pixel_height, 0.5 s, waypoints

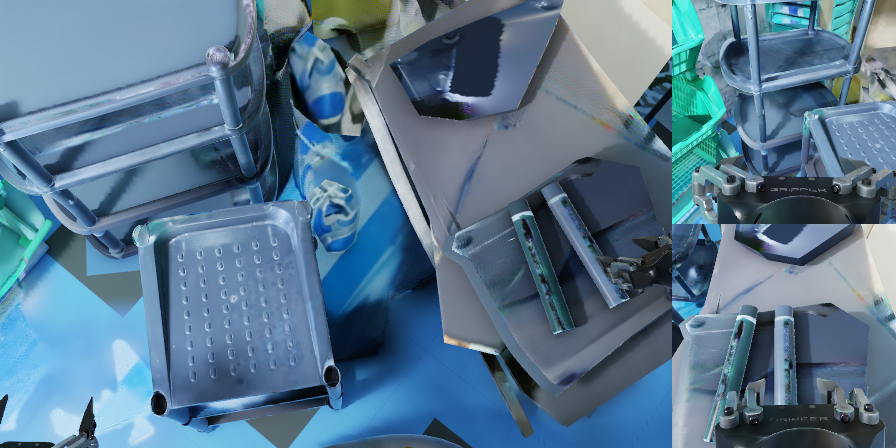R 389 1109 306, -21 88 42, 89 0 45, 57. L -355 1054 105, 1 58 82, 100 2 -2, 103. Camera 1260, 0 95 30, 100 0 0

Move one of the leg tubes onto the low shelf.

R589241086500500500499
